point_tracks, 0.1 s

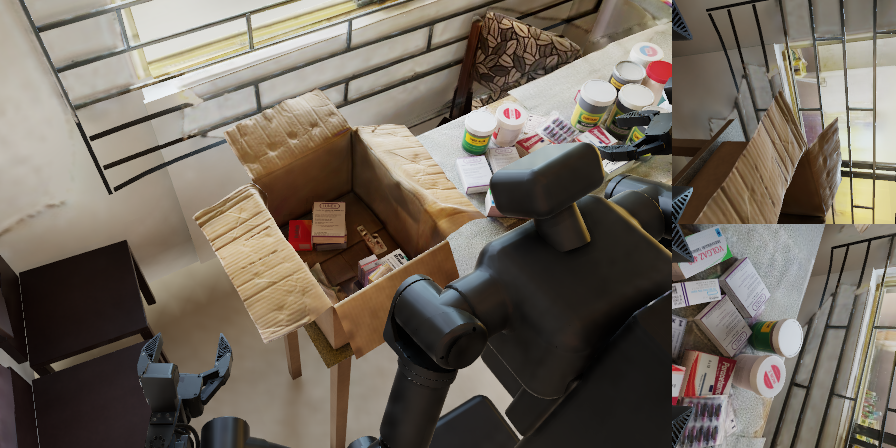R 605 -198 1359, -64 -6 77, 60 -66 45, 103. L -257 194 1073, -1 -63 78, 100 1 2, 103. Camera 1209, 1 -58 -81
0: (656.6, 134.0, 1.266)
1: (590.2, 153.4, 1.331)
2: (612.0, 121.4, 1.386)
10: (180.0, 387.6, 0.980)
11: (227.4, 332.0, 1.074)
12: (158.8, 331.2, 1.072)

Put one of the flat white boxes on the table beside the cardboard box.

10: (178.7, 380.1, 0.977)
11: (224.9, 326.8, 1.073)
12: (162.9, 325.2, 1.073)
